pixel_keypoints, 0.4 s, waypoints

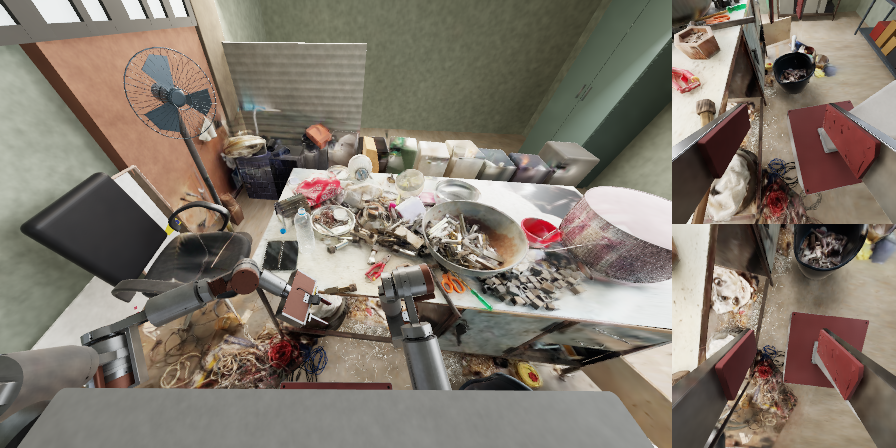R 194 338 712, 25 66 71, 11 70 -70, 52. L -35 296 731, 75 56 36, -18 69 -70, 61. Base. Camera 863, 0 -71 -70

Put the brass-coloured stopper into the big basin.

R556634500556640495562669505 L461608500487648505492617496 B516512503
